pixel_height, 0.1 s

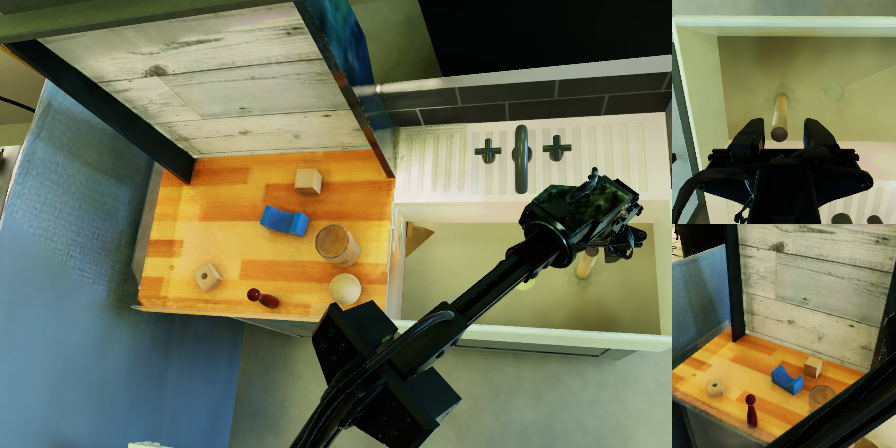R 88 672 172, 0 100 -2, -100 1 10, 34. Camera 792, -30 90 32, 95 31 0

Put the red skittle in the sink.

R572241162501500500501
